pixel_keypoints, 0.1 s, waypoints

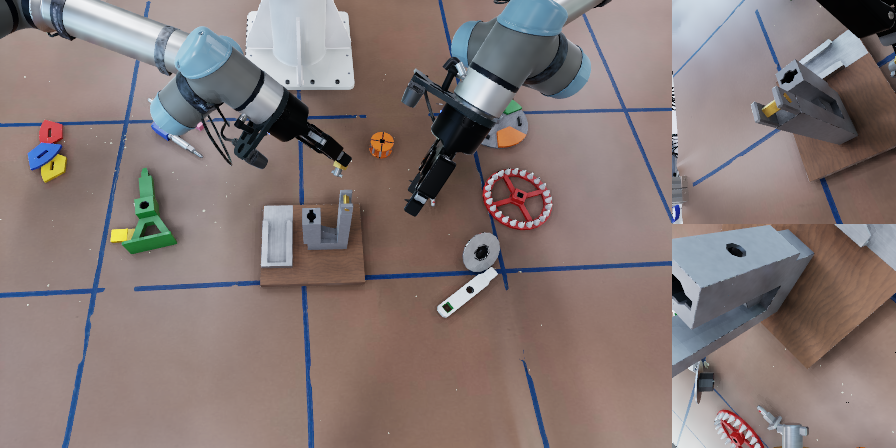R 8 -124 802, 68 40 61, -47 -39 79, 26. L 120 -34 692, -45 77 46, 22 -40 89, 88. Camera 804, 4 -43 -90

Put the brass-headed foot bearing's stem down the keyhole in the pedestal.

R419351436478415427478407403 L616373500576453496572487502
